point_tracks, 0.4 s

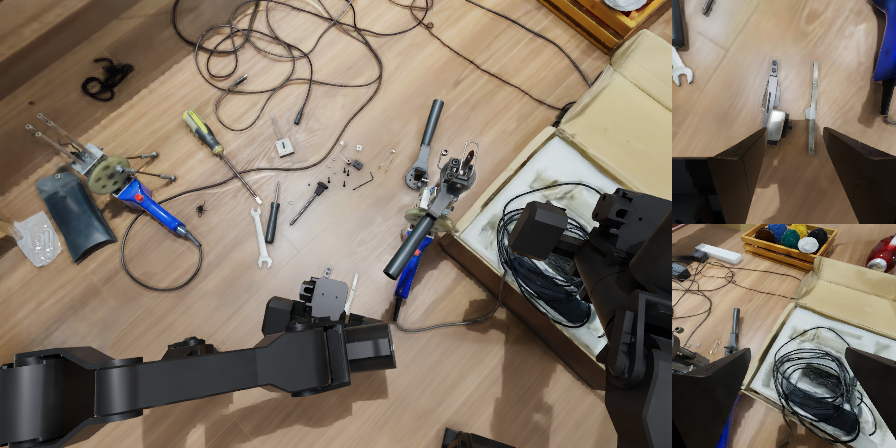R 308 -6 514, 23 -51 83, 95 30 -8, 86. L -12 157 704, 9 -8 99, 98 21 -8, 52. Camera 778, 0 -27 -96
0: (615.5, 279.7, 0.415)
1: (541.5, 206.8, 0.518)
2: (626.3, 232.2, 0.510)
10: (319.9, 341.2, 0.585)
11: (349.8, 320.7, 0.702)
12: (308.8, 311.2, 0.707)

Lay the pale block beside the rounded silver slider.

0: (615.5, 279.7, 0.415)
1: (541.6, 206.7, 0.518)
2: (626.4, 232.1, 0.510)
10: (287.5, 266.2, 0.608)
11: (316.4, 255.0, 0.728)
12: (277.1, 254.5, 0.729)
